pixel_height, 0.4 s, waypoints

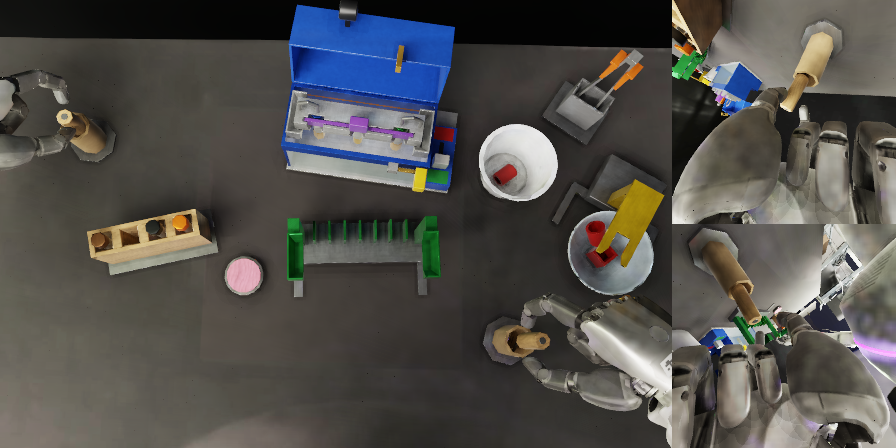R 218 734 -14, -67 74 0, -1 -1 -100, 31, tips -54 -66 200, -50 -105 199, -29 -70 100, -9 -76 95, 9 -85 85. L -347 761 264, 51 84 19, -21 -9 97, 31, tips -47 77 194, -44 115 194, -23 78 97, -4 79 90, 17 85 83. Camera 866, -1 99 16, 100 1 0

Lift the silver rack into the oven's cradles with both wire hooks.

R533342132500501500503t500500500i500500500l500500500 L058112121500500500503i500499500m500500500r500500500
